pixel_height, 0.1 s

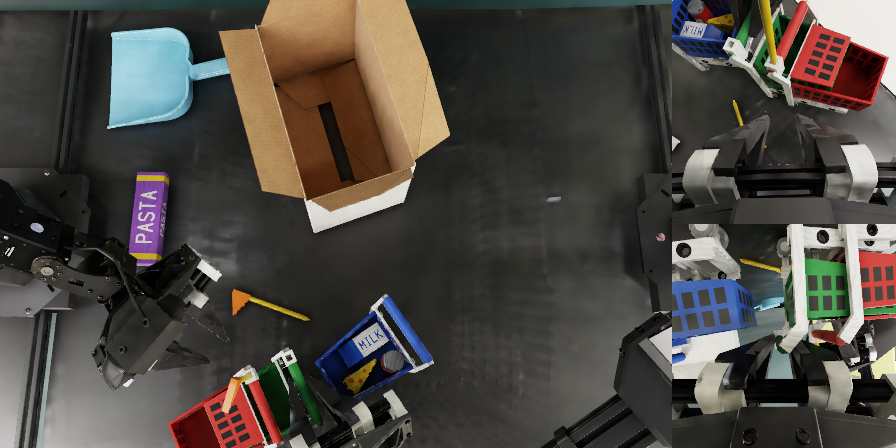R -53 676 -25, -50 49 72, -86 -17 -48, 11. L -166 679 27, 54 75 -39, -63 5 -78, 27. Camera 802, -3 97 24, 100 3 0

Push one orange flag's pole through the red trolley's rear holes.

R305392125500500500489 L208328115494486497507
